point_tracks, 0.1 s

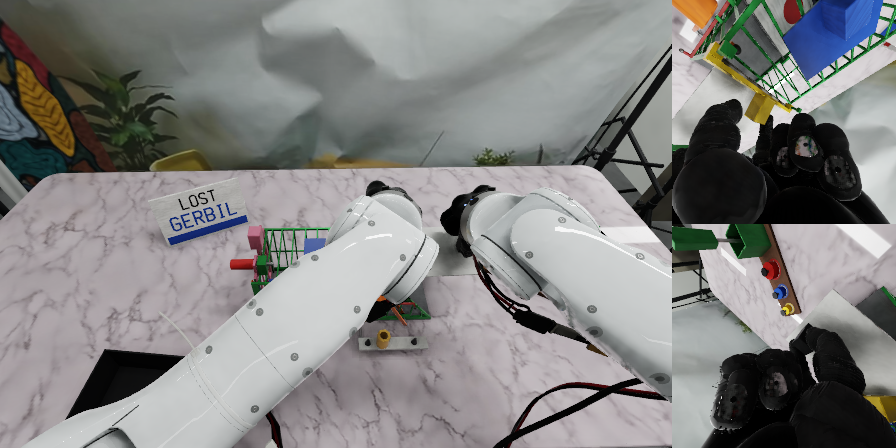R 225 29 596, 9 63 77, -7 77 -63, 16, tips 3 -134 193, -3 -167 192, 4 -124 128, 12 -119 122, 28 -129 114. L 105 31 588, 23 66 71, -3 -73 69, 33, tips -29 134 186, -29 176 185, -11 135 117, 3 131 110, 8 131 91. Camera 615, 1 -69 -73
0: (482.1, 192.1, 0.504)
1: (463.9, 232.7, 0.607)
2: (467.5, 249.6, 0.584)
3: (0.003, -0.134, 0.193)
4: (-0.003, -0.167, 0.192)
5: (0.004, -0.124, 0.128)
6: (0.012, -0.119, 0.122)
7: (0.028, -0.129, 0.114)
10: (388.9, 191.0, 0.502)
11: (394.8, 230.9, 0.606)
12: (399.6, 254.6, 0.569)
13: (-0.029, 0.134, 0.186)
14: (-0.029, 0.176, 0.185)
15: (-0.011, 0.135, 0.117)
16: (0.003, 0.131, 0.110)
17: (0.008, 0.131, 0.091)

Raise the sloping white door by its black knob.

0: (482.1, 192.1, 0.504)
1: (464.7, 236.4, 0.602)
2: (466.6, 245.7, 0.589)
4: (-0.004, -0.168, 0.192)
10: (387.0, 177.0, 0.476)
11: (393.9, 218.3, 0.582)
12: (396.5, 244.7, 0.546)
13: (-0.028, 0.135, 0.186)
14: (-0.029, 0.175, 0.185)
